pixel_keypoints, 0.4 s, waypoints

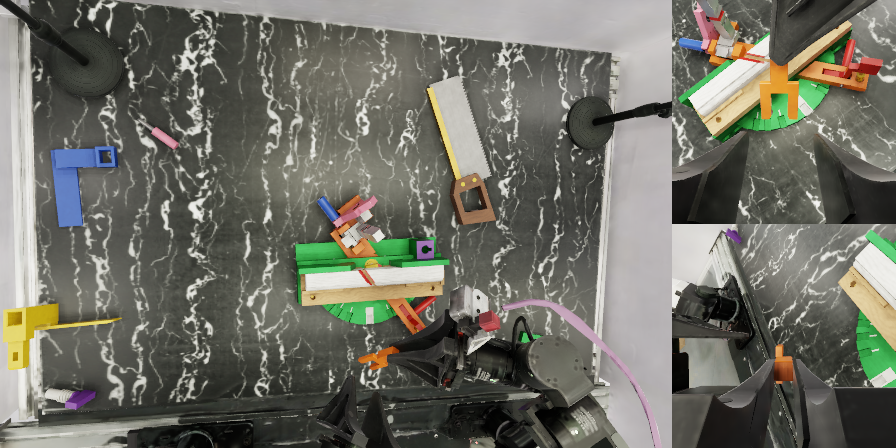R 90 188 564, -97 -16 19, 25 -67 70, 13. L 42 252 569, 42 -79 45, 76 58 30, 49. Camera 723, 18 6 -98

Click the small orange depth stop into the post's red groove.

R660602437573581395572569390 L496724572557651546530609570
